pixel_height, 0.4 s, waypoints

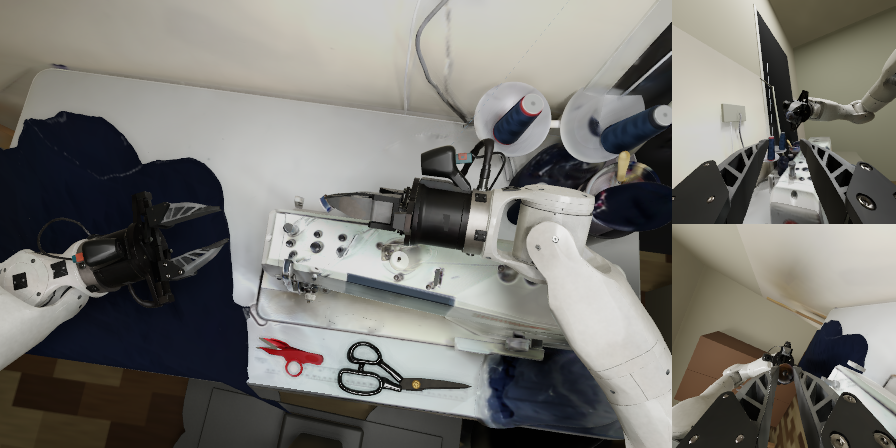R -2 632 210, -97 11 20, 19 87 45, 18. L -154 678 196, 94 -28 20, 25 13 -96, 39. Camera 985, 0 96 28, 100 0 0

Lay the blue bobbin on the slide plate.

R293192357457517549488 L248203333508495471502
